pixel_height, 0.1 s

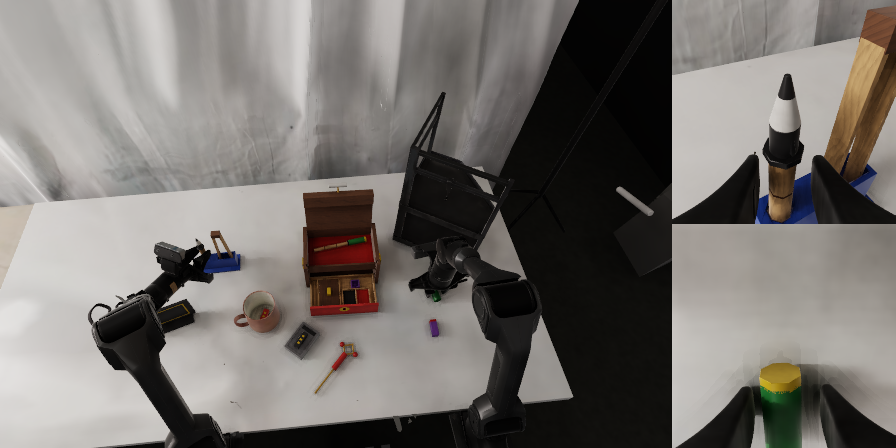R 256 1043 492, 1 100 -1, 97 0 26, 39. L -380 969 573, 38 34 86, 92 -2 -40, 32. Camera 1057, -1 82 57, 100 1 0

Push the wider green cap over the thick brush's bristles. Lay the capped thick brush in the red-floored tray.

R434291014500500501501 L201252087500499502501
